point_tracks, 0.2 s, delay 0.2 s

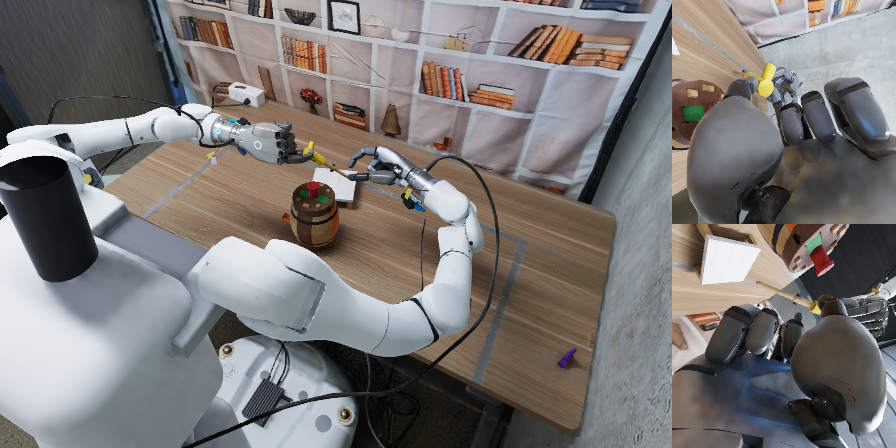R 41 -133 1098, -86 29 42, -6 77 -64, 29, tips -61 -144 231, -58 -183 231, -28 -136 138, -7 -141 132, 7 -152 120. L -73 -179 1096, 78 -16 60, 61 8 -78, 19, tips -62 152 219, -63 182 219, -32 148 125, -15 158 120, 5 162 111. Camera 965, 0 -68 -73
0: (396.1, 154.4, 1.047)
1: (352.6, 164.7, 1.114)
2: (351.9, 178.1, 1.083)
3: (-0.061, -0.144, 0.231)
4: (-0.058, -0.183, 0.231)
5: (-0.028, -0.136, 0.138)
6: (-0.007, -0.141, 0.132)
7: (0.007, -0.152, 0.120)
10: (264.9, 156.1, 1.024)
11: (311.5, 152.4, 1.081)
12: (302.8, 153.1, 1.111)
13: (-0.062, 0.152, 0.219)
14: (-0.063, 0.182, 0.219)
15: (-0.032, 0.148, 0.125)
16: (-0.015, 0.158, 0.120)
17: (0.005, 0.162, 0.111)

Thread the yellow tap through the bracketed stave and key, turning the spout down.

0: (370.4, 143.2, 1.028)
1: (328.6, 161.0, 1.092)
2: (328.7, 173.3, 1.055)
3: (-0.060, -0.145, 0.231)
4: (-0.058, -0.182, 0.230)
10: (245.2, 150.4, 1.031)
11: (287.2, 146.4, 1.107)
12: (282.5, 148.2, 1.121)
15: (-0.032, 0.148, 0.126)
